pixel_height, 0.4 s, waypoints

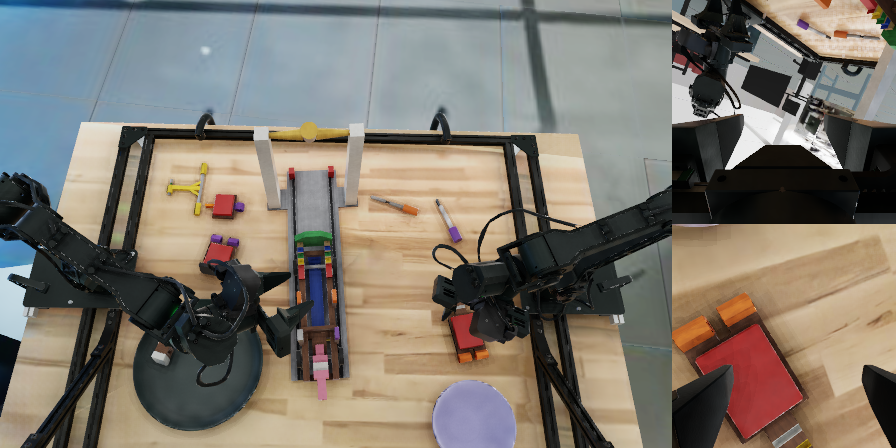R 264 957 214, -29 91 -29, -92 -18 36, 69. L -50 797 229, 84 30 45, -54 39 74, 71. Camera 1037, 2 92 40, 100 -2 0

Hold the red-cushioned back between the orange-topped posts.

R471322072508469488508 L295291240500500500500
